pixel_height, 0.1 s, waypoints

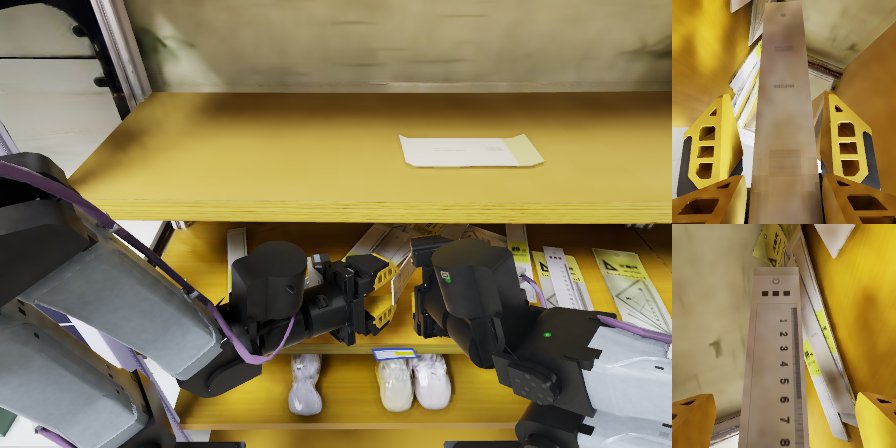R 118 427 387, -20 41 89, 7 91 -41, 67. L 68 406 346, 85 18 50, -4 -92 39, 34. Camera 526, -1 65 76, 100 1 0

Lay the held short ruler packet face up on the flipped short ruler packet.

R411268103502501501499 L389285120499500500493
